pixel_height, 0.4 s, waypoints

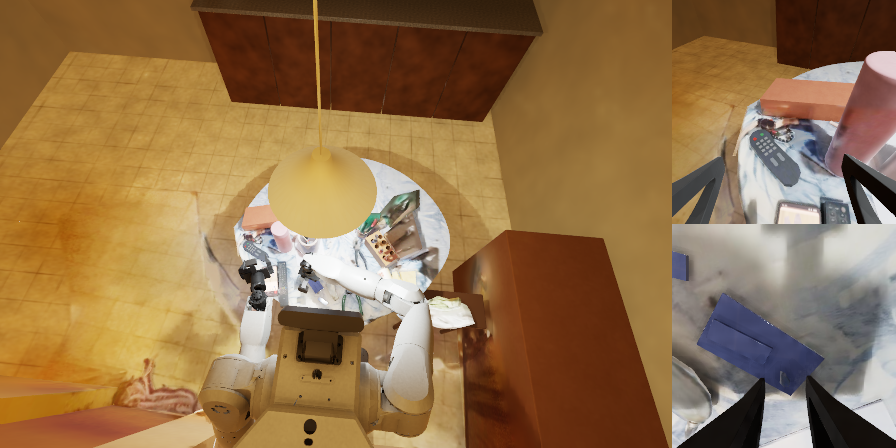R -92 1448 399, 0 100 -5, -94 1 34, 31. L -328 1269 424, -25 34 90, 96 -1 27, 89. Camera 1480, 2 90 43, 100 -2 0

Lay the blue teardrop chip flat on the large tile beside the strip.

R318271095501501500529 L255260211
